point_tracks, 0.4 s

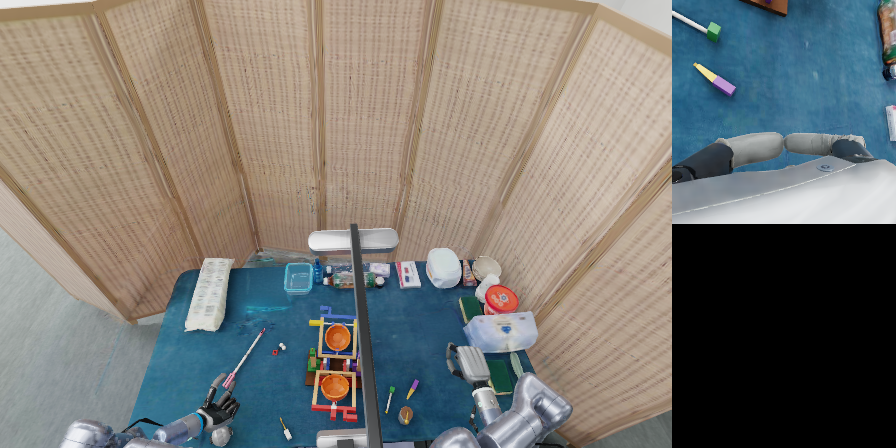R 357 433 1089, -55 25 80, 1 -95 31, 0, tips -8 104 106, -23 117 131, -28 81 85, -45 83 78, -63 85 73. L -332 483 1046, 17 -77 62, 17 64 75, 72, tips -1 79 136, 12 144 149, 16 84 79, 34 90 74, 51 88 66. Camera 1247, 0 -69 -72
0: (480.7, 361.6, 0.993)
1: (447.8, 362.3, 1.086)
2: (447.2, 355.6, 1.092)
3: (-0.008, 0.104, 0.106)
4: (-0.023, 0.117, 0.131)
5: (-0.028, 0.081, 0.085)
6: (-0.045, 0.083, 0.078)
7: (-0.063, 0.085, 0.073)
10: (212.7, 425.1, 0.972)
11: (234.1, 385.3, 1.081)
12: (221.9, 376.4, 1.011)
13: (-0.001, 0.079, 0.136)
14: (0.012, 0.144, 0.149)
15: (0.016, 0.084, 0.079)
16: (0.034, 0.090, 0.074)
17: (0.051, 0.088, 0.066)

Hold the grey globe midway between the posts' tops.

0: (487.6, 363.4, 0.985)
1: (454.5, 362.7, 1.081)
2: (454.0, 356.0, 1.086)
10: (220.3, 429.4, 0.963)
11: (236.0, 389.2, 1.079)
12: (217.9, 379.9, 1.009)
13: (-0.001, 0.079, 0.135)
